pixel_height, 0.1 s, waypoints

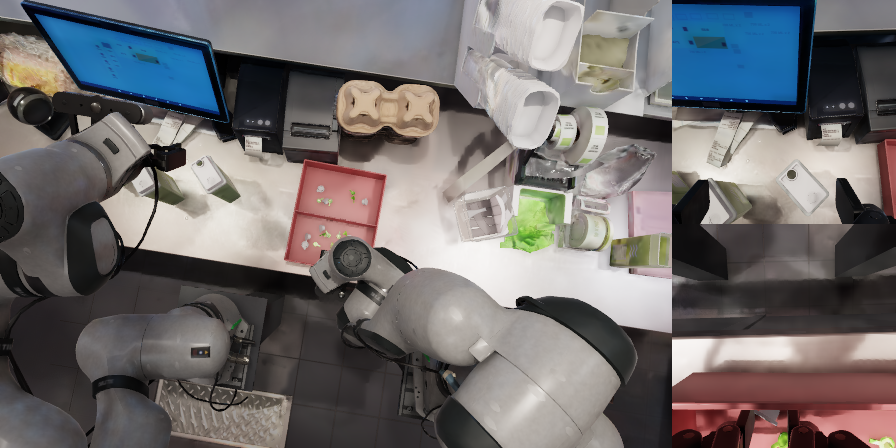R 28 1084 21, 0 100 0, -98 -1 19, 27. L -321 709 218, 5 89 46, 99 3 -16, 89. Camera 1104, 0 99 11, 100 0 0

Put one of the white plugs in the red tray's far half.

R347261021500501500473
